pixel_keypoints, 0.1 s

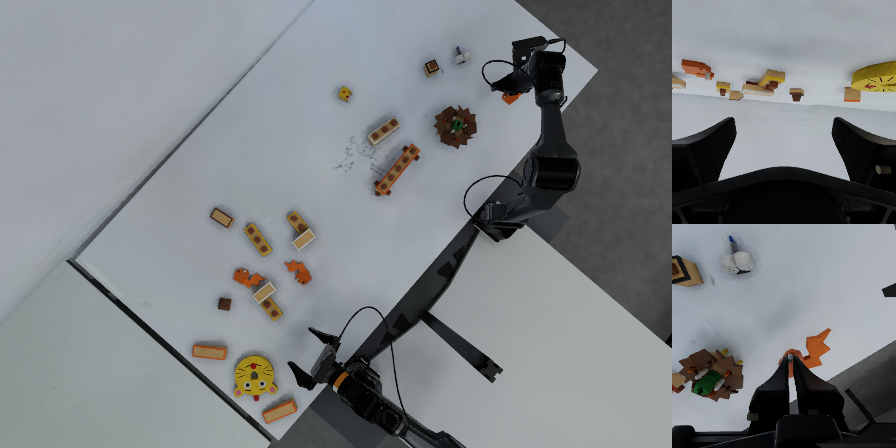R 465 -360 1252, 2 0 100, 98 -20 -2, 6. L -87 328 1237, -74 -47 48, -52 85 4, 100. Camera 1340, 0 -4 -100

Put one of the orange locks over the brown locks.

R688280490667303491674299491 L501727500455715500480654500
